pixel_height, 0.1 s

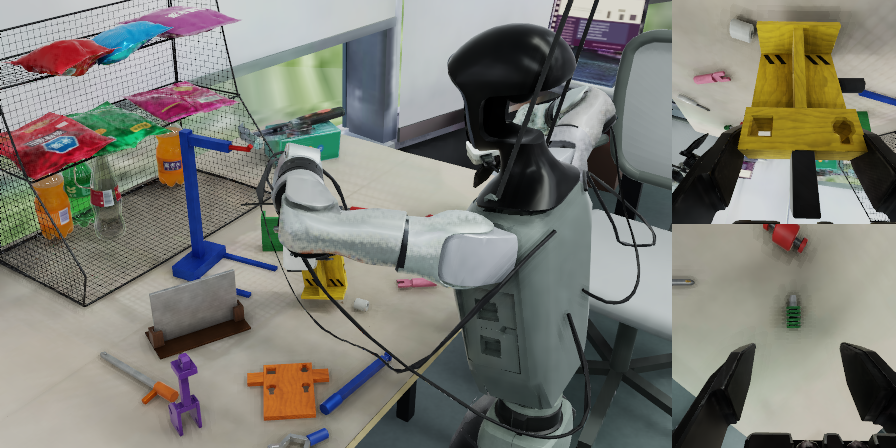R 292 648 1280, -41 91 7, -23 -18 96, 67. L -27 595 1006, 22 83 51, -97 13 20, 70. Camera 710, 0 49 87, 100 0 0

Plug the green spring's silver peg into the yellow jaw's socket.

R486194062500500500501 L316243110501510512459
